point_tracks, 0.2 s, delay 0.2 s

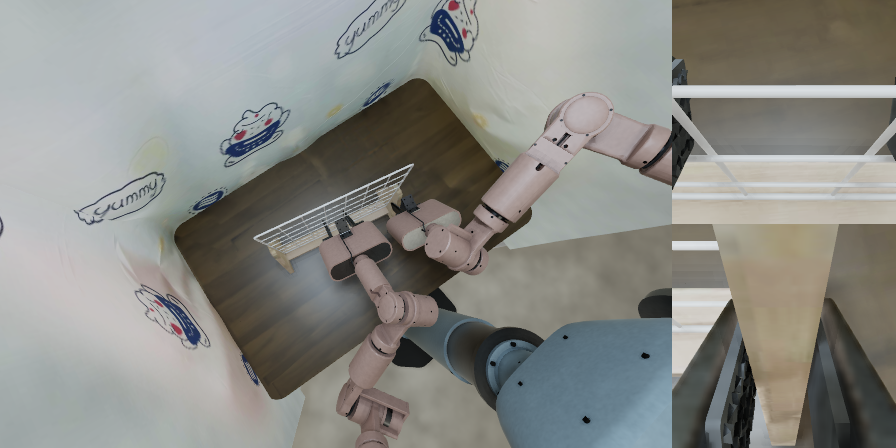R 174 -51 860, -25 -36 90, 90 -43 8, 13. L 0 -8 820, -31 -50 81, 90 -43 8, 52. Camera 961, 0 -18 -98
0: (418.7, 221.1, 0.752)
1: (392.6, 208.5, 0.859)
2: (402.9, 203.6, 0.862)
10: (351.5, 245.9, 0.723)
11: (347.8, 215.4, 0.823)
12: (323.7, 226.8, 0.817)

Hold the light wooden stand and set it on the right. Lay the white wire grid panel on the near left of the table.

0: (418.8, 221.1, 0.752)
1: (394.7, 207.6, 0.859)
2: (400.9, 204.6, 0.861)
10: (351.5, 245.4, 0.709)
11: (340.8, 217.8, 0.807)
12: (330.3, 222.7, 0.805)
